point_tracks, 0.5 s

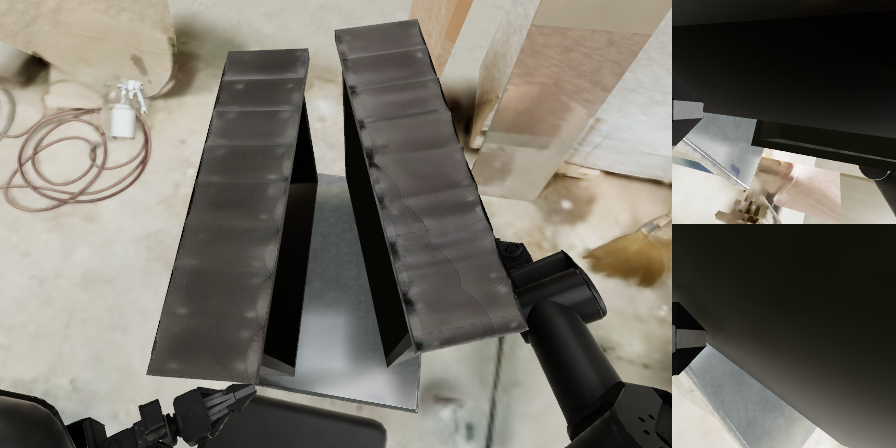R 199 70 849, -54 -4 84, 65 -66 38, 0. L -162 308 733, 88 -29 38, 45 77 -45, 0. Camera 872, -4 -40 -92
0: (476.8, 264.4, 0.748)
1: (426.9, 260.4, 0.846)
2: (432.2, 253.9, 0.853)
10: (180.5, 423.9, 0.687)
11: (249.6, 397.5, 0.728)
12: (245.8, 387.1, 0.737)

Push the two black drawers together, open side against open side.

0: (464.5, 269.0, 0.744)
1: (415.7, 264.4, 0.841)
2: (421.1, 257.9, 0.849)
10: (181.6, 406.1, 0.699)
11: (249.5, 380.8, 0.741)
12: (245.6, 370.7, 0.749)
